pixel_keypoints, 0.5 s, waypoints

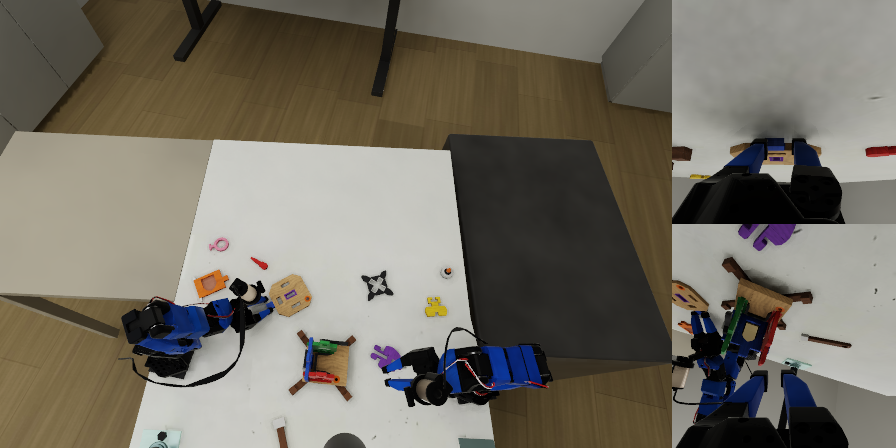R 100 276 624, -77 33 54, 24 94 -24, 15. L -167 186 817, 63 -1 77, -51 -76 40, 23. Camera 824, 2 -47 -88

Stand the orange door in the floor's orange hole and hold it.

R621722501554719500559746502 L377629463417591478430639464
